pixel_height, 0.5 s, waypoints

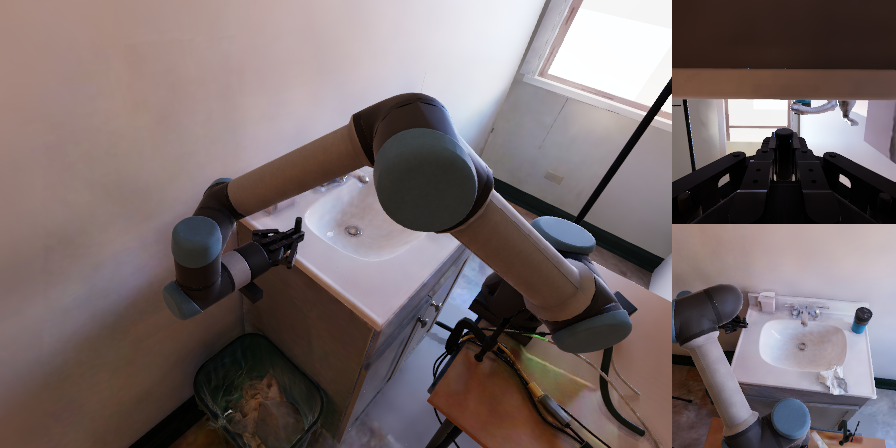R -26 578 610, 66 6 75, -75 0 66, 10. Camera 626, 8 65 75, 99 -12 0

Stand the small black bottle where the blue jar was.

R295238040500500500490
